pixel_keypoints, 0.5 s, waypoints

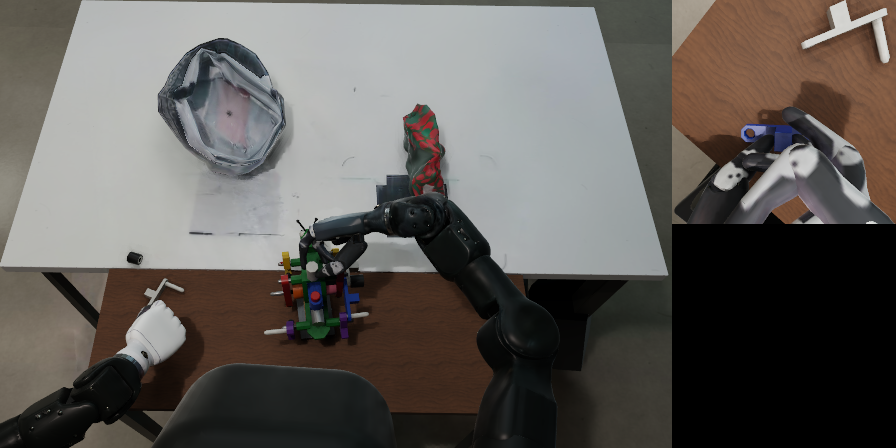R -41 80 1017, -61 78 -17, -79 -56 27, 19, tips -74 91 151, -80 134 160, -83 101 130, -110 121 131, -96 103 84. L -316 205 1084, -10 48 87, 70 -59 41, 13, tips 65 101 153, 68 139 158, 74 111 130, 101 133 132, 88 112 84. Camera 1102, 1 -49 -87

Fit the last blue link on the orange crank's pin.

R519489501481577504471567499t500499500i500500500r500500500 L297586449331638440320648448m500500500
